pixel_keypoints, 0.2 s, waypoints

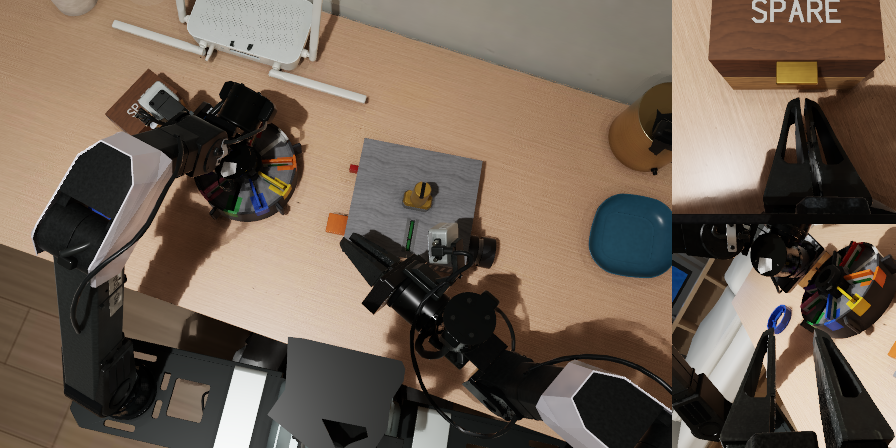R 23 26 760, -73 -64 25, 49 -23 84, 22. L -253 -152 936, -59 -34 73, 63 -76 16, 3. Camera 929, 0 -22 -98

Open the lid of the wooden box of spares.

R589625500509538498526523503 L366382514338349513330362514
